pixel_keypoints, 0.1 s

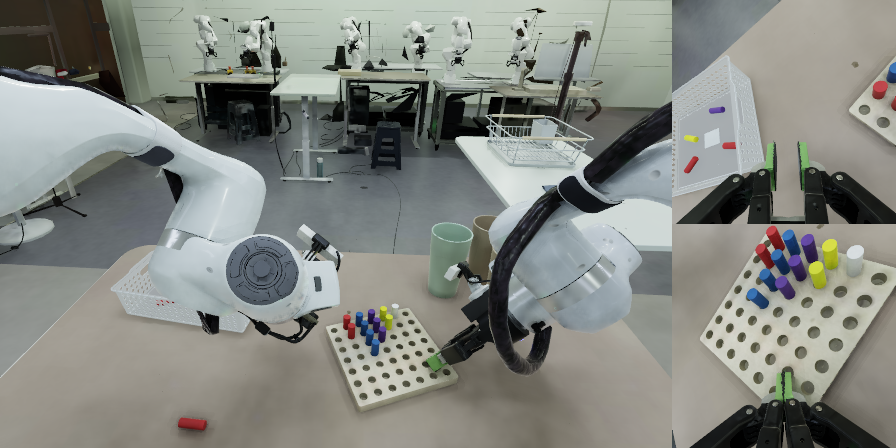R 175 243 676, -66 62 42, 52 -3 85, 0. L -95 147 703, -6 29 95, 81 58 -12, 24. Camera 565, 1 -88 -48

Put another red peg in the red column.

R654653500 L432589516442621508425598509
